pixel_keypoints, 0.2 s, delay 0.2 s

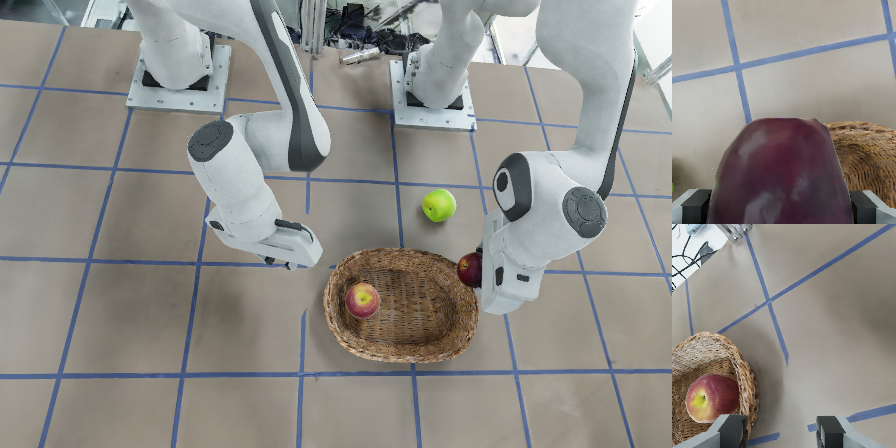R -107 71 697, 22 66 71, -89 -16 43, 38. L 299 92 755, -15 39 91, -19 89 -41, 69. Camera 847, 12 -39 -91

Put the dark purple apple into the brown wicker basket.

R420493500458561498431551502 L642561468614617476612557472
